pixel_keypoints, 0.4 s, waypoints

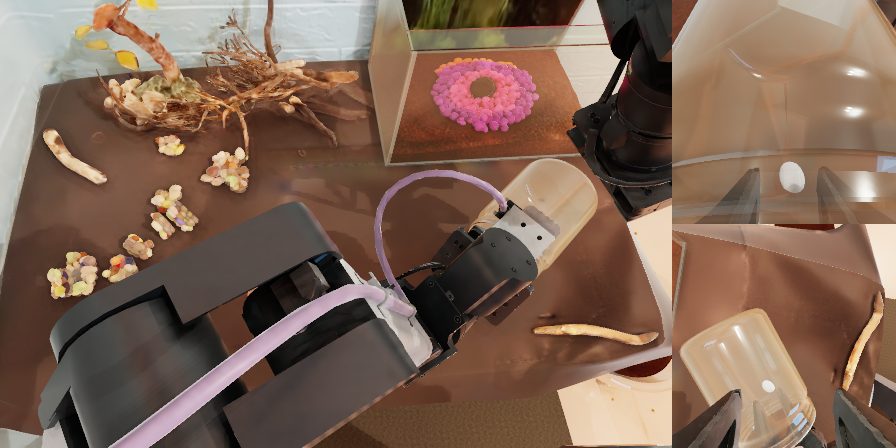R 277 -36 460, 32 35 88, 29 85 -45, 47. L 208 32 586, 61 -32 72, 69 66 -30, 28. Camera 554, 4 -47 -88

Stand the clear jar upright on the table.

R815345500762402502803491498 L613617430676573439640528443
